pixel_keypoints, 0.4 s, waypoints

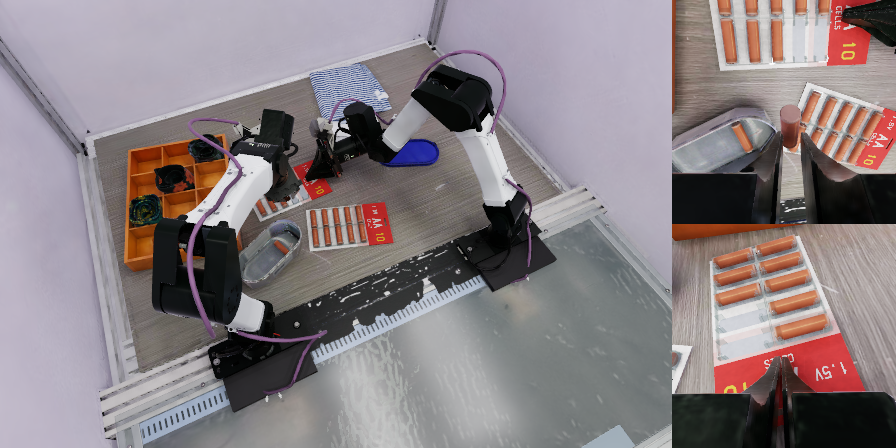R -72 -128 1069, -93 37 7, -26 -76 60, 0. L -116 -69 909, -8 1 100, 87 -48 8, 13. Camera 873, 0 -51 -86

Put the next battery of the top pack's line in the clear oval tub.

R515403500474432500472425500 L434490451439493457433503456
